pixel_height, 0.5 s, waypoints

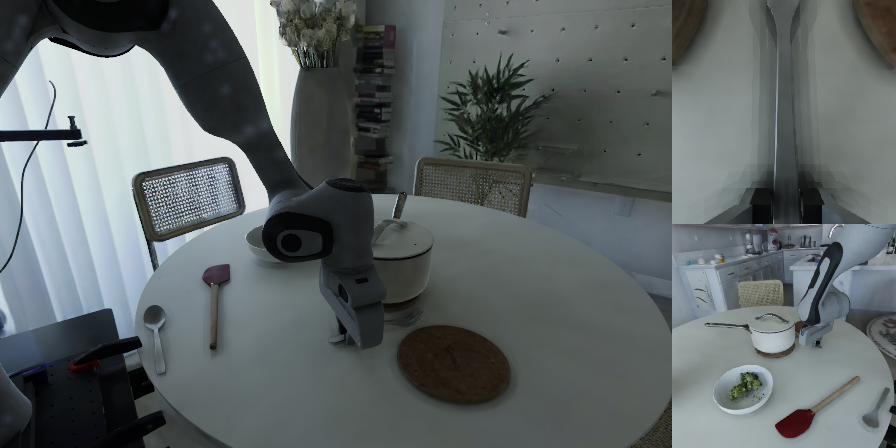R 15 470 611, 0 100 0, 38 0 -92, 14. Camera 484, 0 38 92, 100 1 0

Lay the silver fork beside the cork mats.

R347332016500501500520
